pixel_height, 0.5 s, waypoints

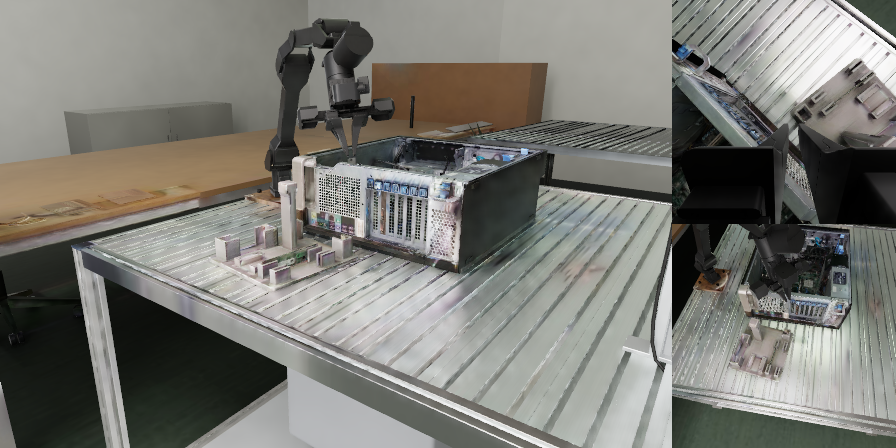R 28 159 971, 13 90 -42, -99 10 -10, 9. Camera 373, 0 30 95, 100 0 0

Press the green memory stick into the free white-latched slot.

R318165191494606493501
